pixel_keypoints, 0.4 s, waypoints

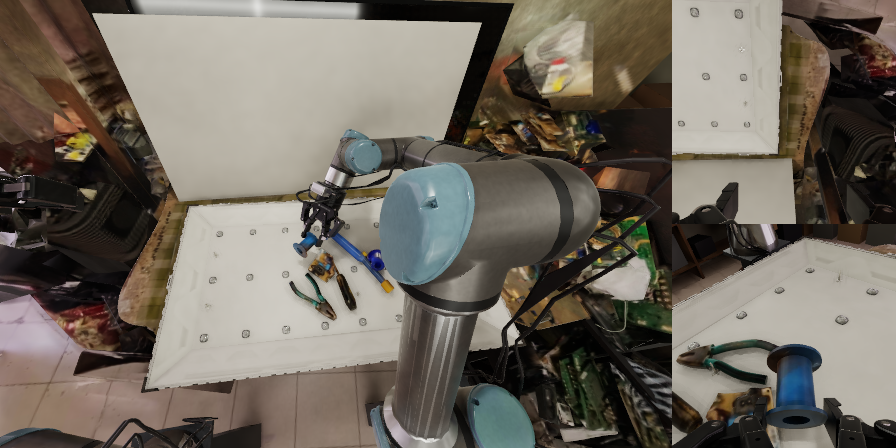R -71 45 785, -41 89 22, -79 -46 40, 50. L -430 -27 397, -14 11 98, -99 6 -15, 88. Camera 751, 7 -57 -82

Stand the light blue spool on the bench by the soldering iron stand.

R494444425480507438471500419
